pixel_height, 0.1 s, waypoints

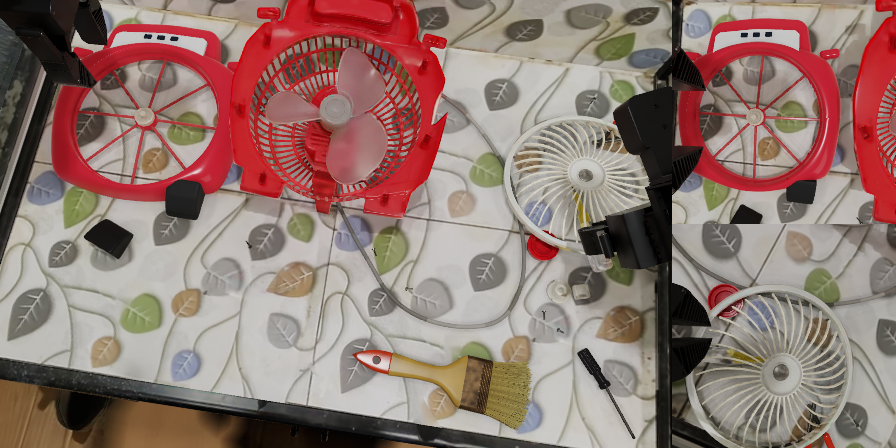R 296 701 214, -10 96 25, 94 1 33, 9. L -273 620 394, 0 100 -1, -12 -1 -99, 46. Camera 776, 0 95 31, 100 0 0

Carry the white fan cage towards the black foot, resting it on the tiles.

R603233075500500500499 L088058157500500500501
